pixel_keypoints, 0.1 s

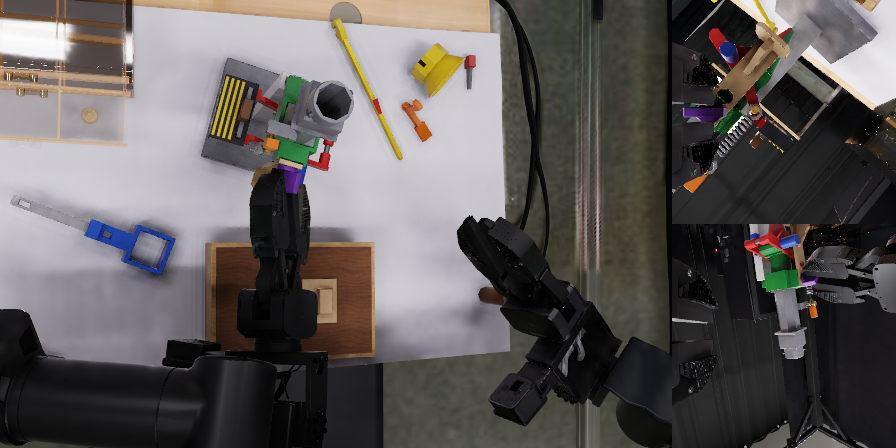R 162 5 694, -62 -69 -37, 49 3 -87, 16. L -57 -41 675, 2 -98 18, -38 -17 -91, 15. Camera 876, 30 -4 -95

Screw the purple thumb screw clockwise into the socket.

R698611500634506500656508500 L444626496439453493456465499
